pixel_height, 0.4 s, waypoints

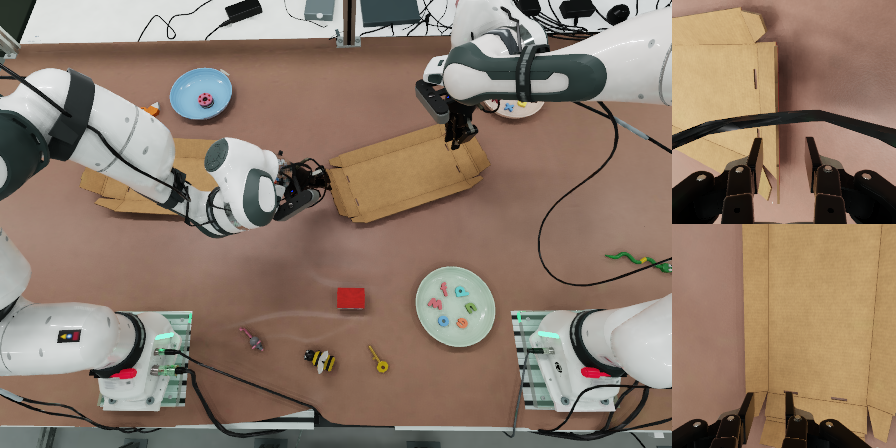R 282 779 492, 9 96 -25, -32 27 91, 30. L -55 863 398, 52 84 17, -79 55 -27, 36. Camera 938, -2 94 33, 100 2 0

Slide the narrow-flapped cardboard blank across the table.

R453141158500500500501 L329190053501500499501
